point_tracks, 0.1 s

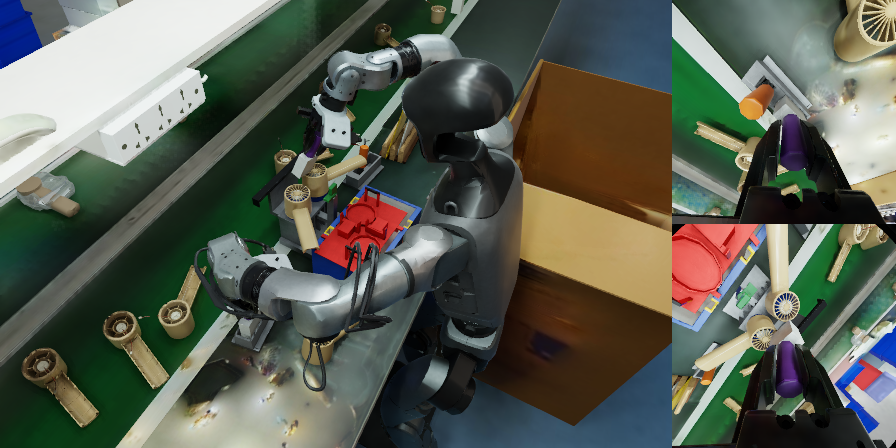R -46 -145 904, -36 67 64, -91 -11 -39, 20. L -154 153 825, 5 63 77, 40 69 -60, 20. Camera 801, 0 -67 -74
0: (334.4, 97.4, 0.827)
1: (321.8, 151.5, 0.912)
2: (302.7, 148.0, 0.896)
10: (234.6, 272.5, 0.732)
11: (252.5, 319.0, 0.813)
12: (245.9, 301.0, 0.836)

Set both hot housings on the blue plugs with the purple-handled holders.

0: (332.6, 101.1, 0.831)
1: (315.1, 153.6, 0.912)
2: (305.5, 151.7, 0.904)
10: (236.1, 278.5, 0.744)
11: (251.4, 319.8, 0.829)
12: (248.2, 310.8, 0.841)
